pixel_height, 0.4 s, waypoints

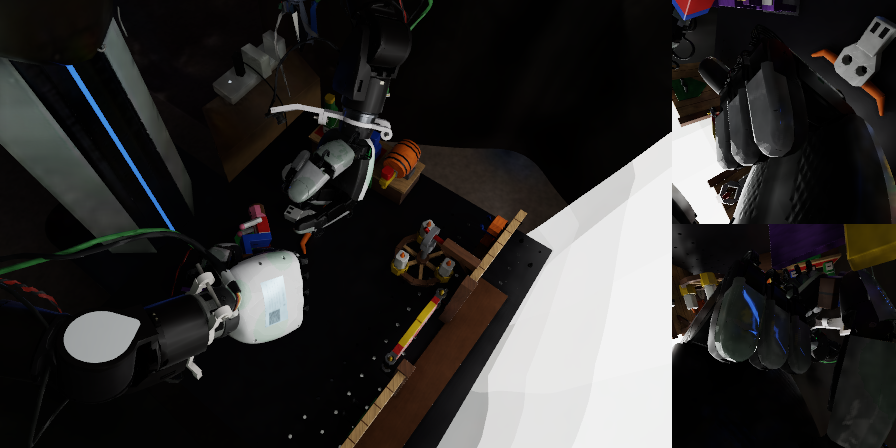R -116 539 250, -17 31 93, -95 -32 -7, 9, tips 39 88 67, 39 54 72, 24 75 5, 40 72 -8, 55 71 -20. L -46 511 298, -32 -20 -93, -1 98 -21, 42, tips 16 -106 82, 17 -38 84, 14 -73 18, 31 -74 7, 48 -74 -3. Camera 665, 0 88 48, 100 0 0

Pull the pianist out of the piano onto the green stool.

R246253126500500500491t500500500i500499500 L266203122518514537505t500501500i500500500m500500500
